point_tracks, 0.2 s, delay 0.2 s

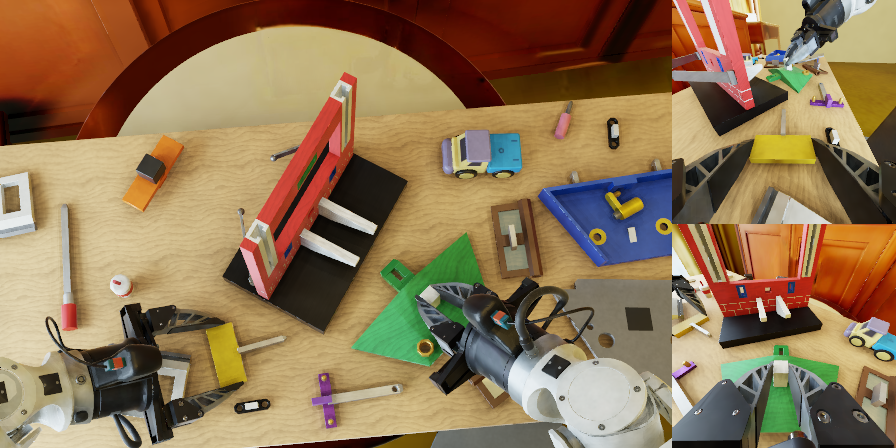R 108 85 967, -56 -37 74, 71 -68 20, 16. L -129 147 982, 83 -10 54, 29 92 -27, 68. Camera 1064, 0 -29 -96
0: (512.2, 353.6, 0.878)
1: (423.0, 312.8, 0.963)
2: (445.5, 290.0, 0.971)
10: (115.8, 377.2, 0.917)
11: (230.2, 394.5, 0.971)
12: (210.5, 318.9, 0.994)

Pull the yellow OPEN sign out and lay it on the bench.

0: (512.2, 353.6, 0.878)
1: (419.0, 316.8, 0.962)
2: (449.3, 286.1, 0.972)
10: (115.5, 377.4, 0.918)
11: (231.3, 399.8, 0.969)
12: (208.9, 314.1, 0.996)
